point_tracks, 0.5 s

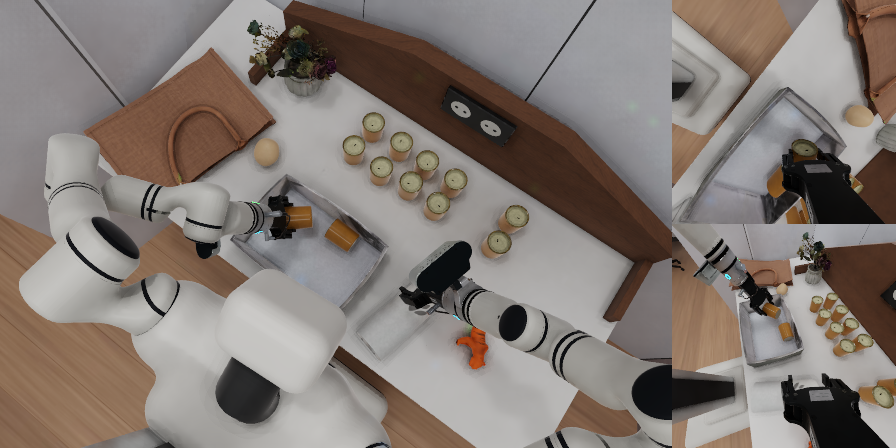R 154 107 948, -28 -9 96, 78 -61 17, 59. L -102 -13 1091, 32 0 95, -10 -99 3, 51. Camera 1118, -1 -27 -96
0: (450.1, 295.7, 0.833)
1: (402.5, 294.7, 0.941)
2: (434.3, 268.2, 0.954)
10: (263.3, 217.4, 0.977)
11: (286.9, 201.7, 1.092)
12: (290.1, 234.3, 1.090)

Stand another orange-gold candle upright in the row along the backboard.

0: (450.2, 295.7, 0.833)
1: (402.3, 295.0, 0.941)
2: (434.5, 268.1, 0.955)
10: (269.6, 219.0, 0.970)
11: (282.2, 208.8, 1.091)
12: (293.5, 232.7, 1.085)
